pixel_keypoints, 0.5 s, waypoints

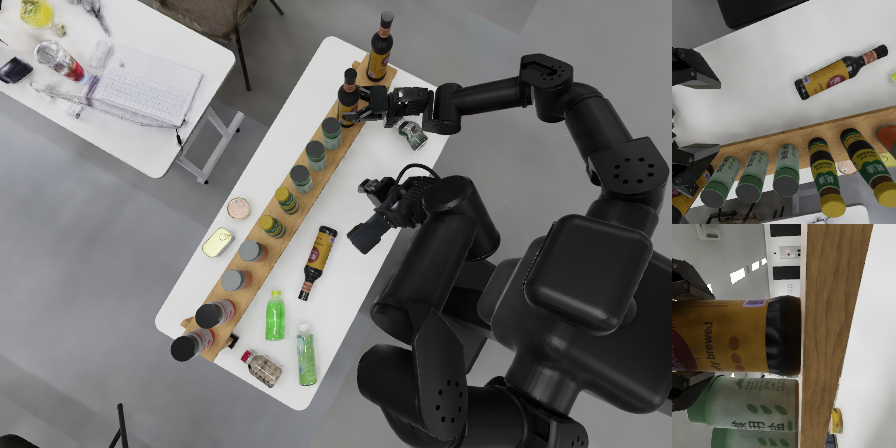R 24 -345 958, -100 4 -1, 4 99 -13, 62. L 83 -62 786, -29 -11 95, -64 -72 -28, 54. Camera 1124, 0 -14 -99

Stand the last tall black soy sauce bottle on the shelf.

R549319500508296501510348499 L545491524516463521537498523
